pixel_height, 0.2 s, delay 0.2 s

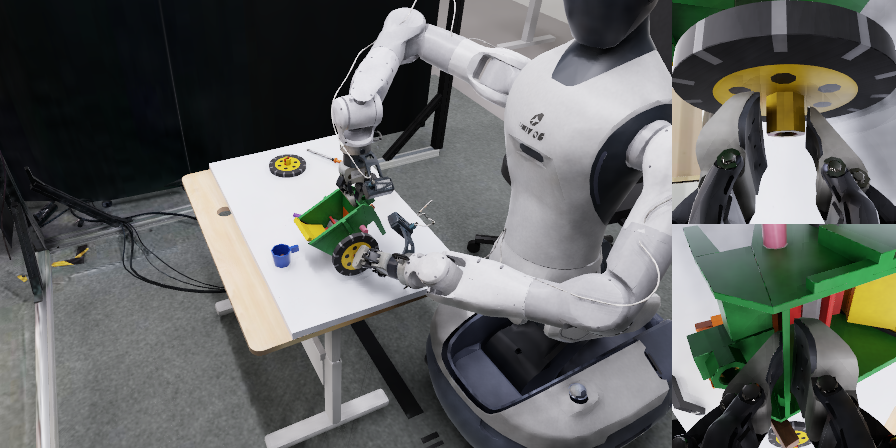R 45 804 1080, -1 100 -9, -91 -4 -41, 4. L 61 894 964, -68 38 63, 62 76 22, 23. Camera 971, 0 63 78, 100 0 0

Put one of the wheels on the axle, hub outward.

R354202166500500500496 L358256076500500500477
